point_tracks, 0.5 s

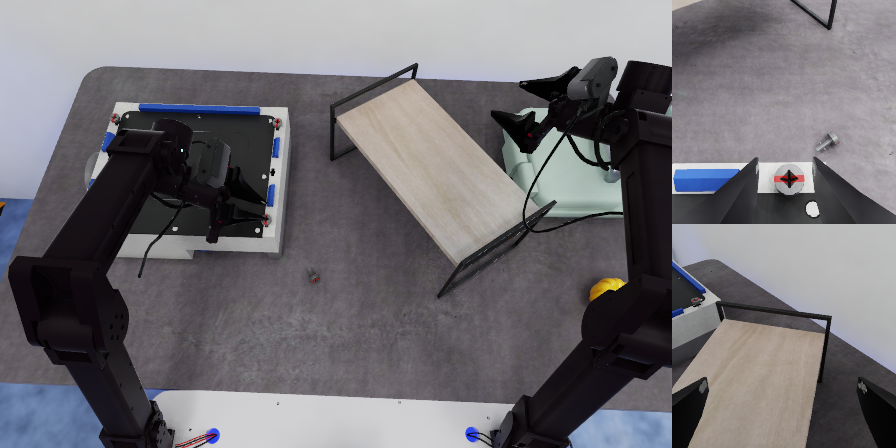R 291 -203 730, -71 -40 59, 67 -64 37, 88. L -137 -25 786, 79 29 54, -3 89 -45, 30. Camera 861, 1 -45 -89
0: (588.1, 119.8, 0.660)
1: (494.8, 119.0, 0.710)
2: (529.2, 83.5, 0.750)
10: (193.6, 187.0, 0.722)
11: (257.3, 222.5, 0.775)
12: (260.3, 197.6, 0.797)

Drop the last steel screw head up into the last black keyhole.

0: (588.2, 119.7, 0.660)
1: (494.8, 119.0, 0.710)
2: (529.2, 83.4, 0.750)
10: (256.1, 197.2, 0.696)
11: (277.9, 246.0, 0.785)
12: (292.4, 223.1, 0.802)
